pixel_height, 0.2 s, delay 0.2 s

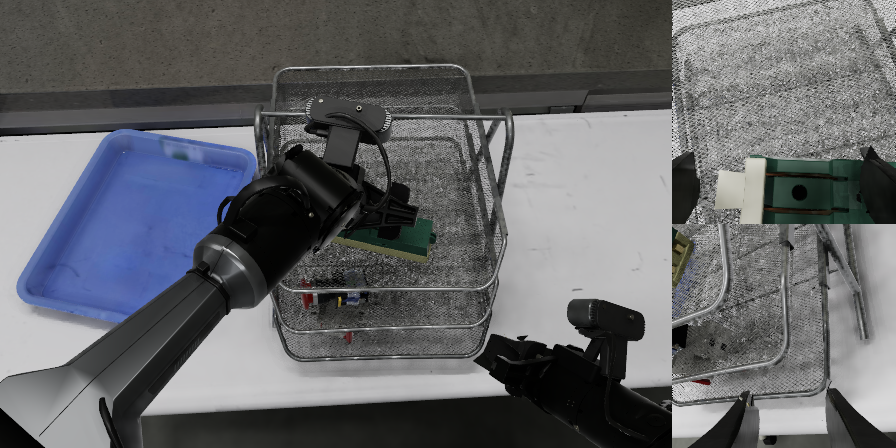R 184 612 268, -43 58 70, 83 55 6, 36. L 14 530 408, 16 79 59, 97 0 -26, 81. Camera 735, 0 82 58, 100 0 0

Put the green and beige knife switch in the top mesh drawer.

R506344132507496498499 L322207247495499502501
